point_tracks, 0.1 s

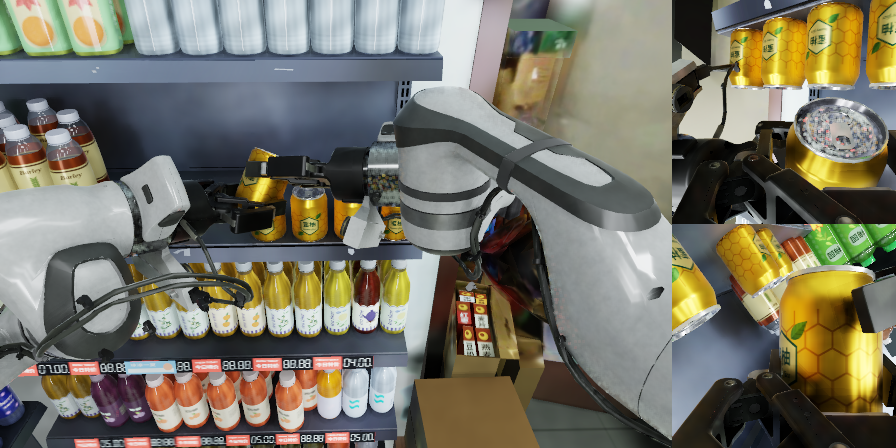R -109 -75 637, -95 -4 30, -30 -4 -95, 65. L -108 -39 643, 64 -16 75, -75 -34 57, 84. Camera 474, 0 -82 -57
0: (339.6, 174.1, 0.601)
1: (274.5, 177.8, 0.678)
2: (248.1, 169.1, 0.597)
10: (192.1, 208.9, 0.554)
11: (242.3, 187.9, 0.673)
12: (287.5, 209.2, 0.614)

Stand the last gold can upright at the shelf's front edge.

0: (339.7, 174.0, 0.601)
1: (269.0, 175.9, 0.659)
2: (255.1, 171.3, 0.616)
10: (194.0, 203.8, 0.558)
11: (251.9, 186.9, 0.665)
12: (279.4, 200.1, 0.629)
